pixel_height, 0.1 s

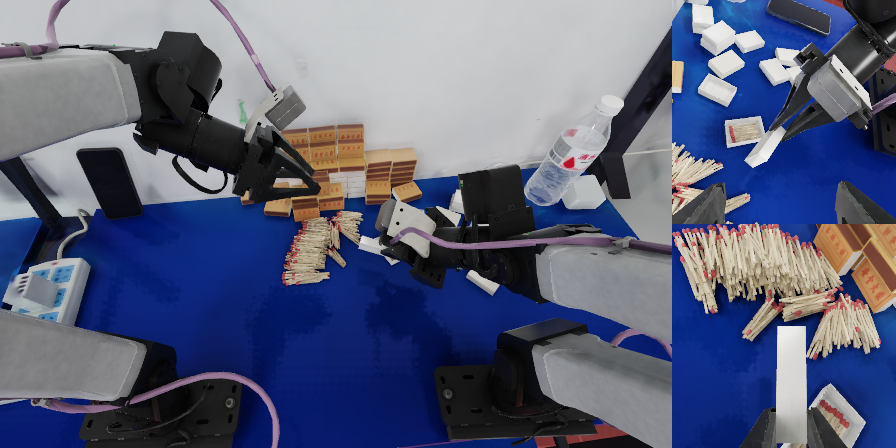R 76 467 297, -66 63 42, 33 -26 91, 12. L -47 329 320, 86 52 0, 21 -33 -92, 47. Camera 540, -2 80 60, 100 2 0

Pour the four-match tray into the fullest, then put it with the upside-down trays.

R389252068500499502499 L307178211500500500501
